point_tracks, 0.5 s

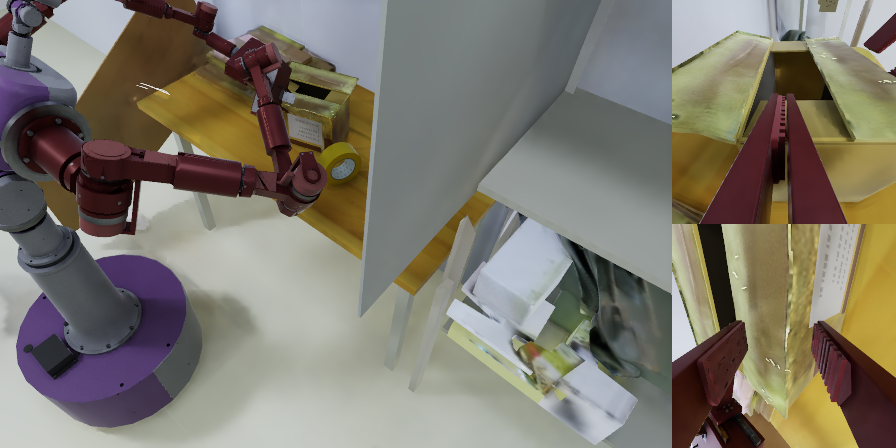R -149 -366 1452, 26 3 97, -30 95 5, 43. L -174 -463 1542, 87 49 -1, -41 71 -57, 0. Base. Camera 1062, 0 -63 -77
0: (271.1, 90.3, 1.336)
1: (289.6, 92.1, 1.450)
2: (283.4, 112.4, 1.453)
10: (248.7, 60.6, 1.543)
11: (279.9, 80.7, 1.536)
12: (282.9, 77.2, 1.547)
base: (0.000, 0.000, 0.000)

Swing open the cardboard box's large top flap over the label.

0: (270.6, 88.3, 1.330)
1: (288.0, 93.5, 1.445)
2: (283.8, 107.5, 1.447)
10: (248.8, 60.5, 1.543)
11: (279.8, 80.8, 1.536)
12: (282.8, 77.4, 1.547)
